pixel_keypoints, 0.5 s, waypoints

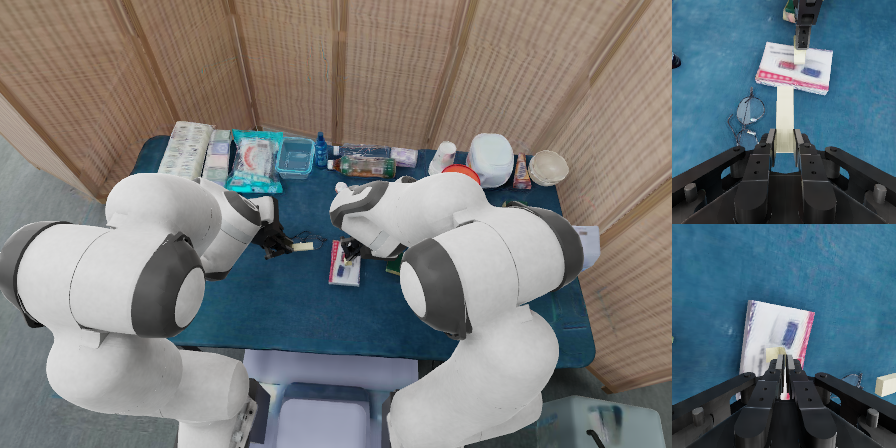R 41 86 1135, -39 50 77, -91 -11 -39, 2. L -132 57 1102, 52 38 76, 10 86 -50, 16. Camera 1104, 1 -50 -87

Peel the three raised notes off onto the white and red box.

R534516505517547503511546506 L421507500451537504451527496
